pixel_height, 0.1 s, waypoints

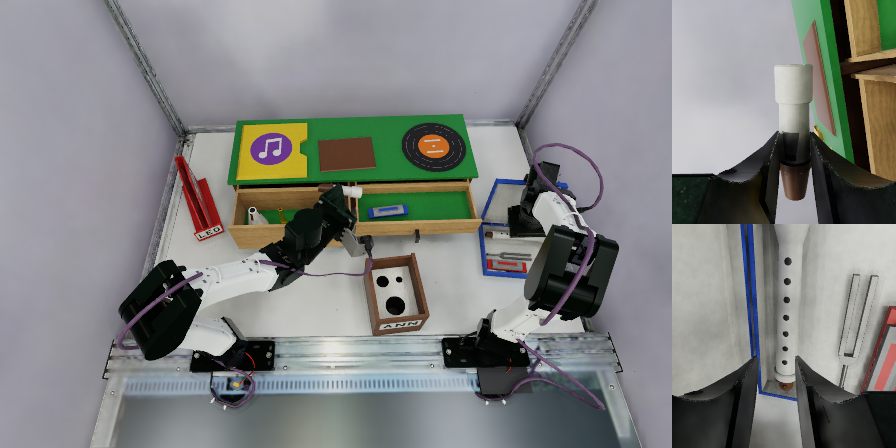R 462 893 490, 36 91 20, -8 24 -97, 29. L -9 739 507, 57 18 80, -20 98 -7, 23. Camera 956, -2 87 50, 100 2 0

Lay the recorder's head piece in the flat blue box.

R514233088491500504501 L362184247510497496489
